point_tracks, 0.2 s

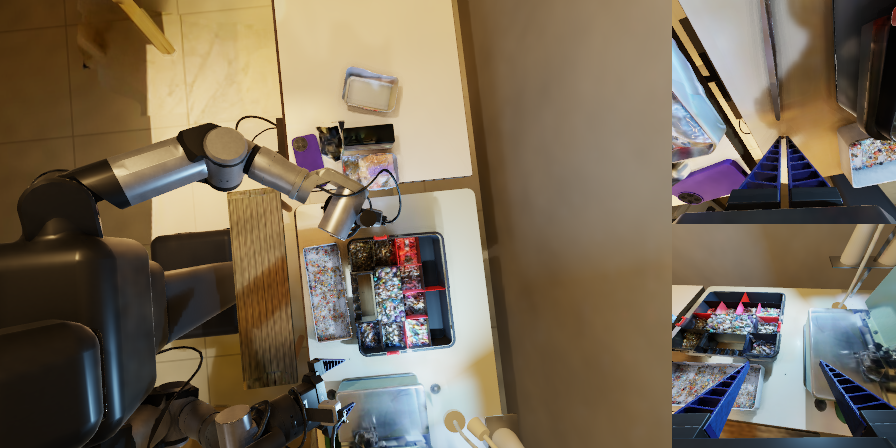R 27 384 859, 79 -15 60, 21 98 -4, 103. L 4 -23 1029, 0 5 100, -17 98 -5, 9. Camera 1039, 0 -5 -100
0: (305.4, 405.8, 0.787)
1: (341.6, 357.8, 0.861)
2: (352.6, 408.6, 0.857)
10: (337.8, 212.7, 0.909)
11: (336.7, 221.2, 1.028)
12: (338.4, 211.2, 1.029)

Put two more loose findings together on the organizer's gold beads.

10: (337.6, 212.5, 0.902)
11: (336.5, 220.7, 1.021)
12: (338.1, 211.3, 1.023)
